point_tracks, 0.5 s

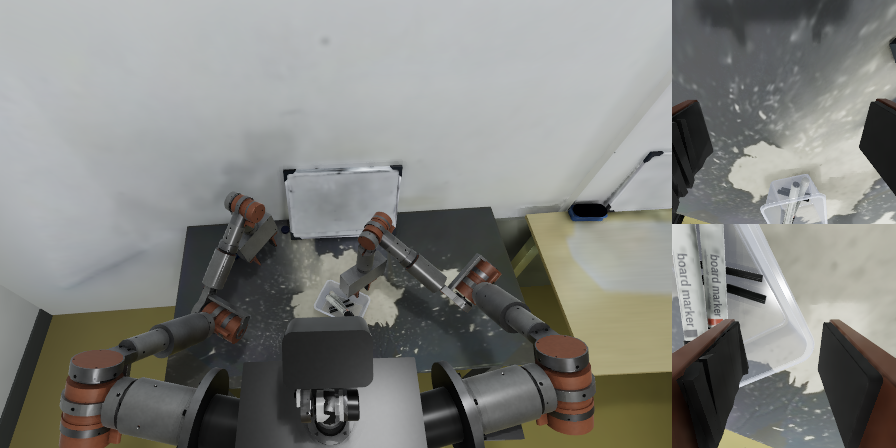R 79 211 1260, -2 58 81, 80 -48 36, 35. L -237 92 1296, 14 54 83, 58 -72 37, 72. Camera 1270, 0 -56 -83
0: (363.4, 271.3, 1.162)
1: (353.9, 294.0, 1.250)
2: (367.2, 284.8, 1.270)
10: (253.1, 233.0, 1.197)
11: (273.5, 241.6, 1.313)
12: (255.5, 262.4, 1.279)

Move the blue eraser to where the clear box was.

0: (411.8, 252.7, 1.171)
1: (399.4, 275.8, 1.261)
2: (412.0, 266.8, 1.280)
10: (253.1, 233.0, 1.196)
11: (273.6, 241.5, 1.313)
12: (255.5, 262.3, 1.279)
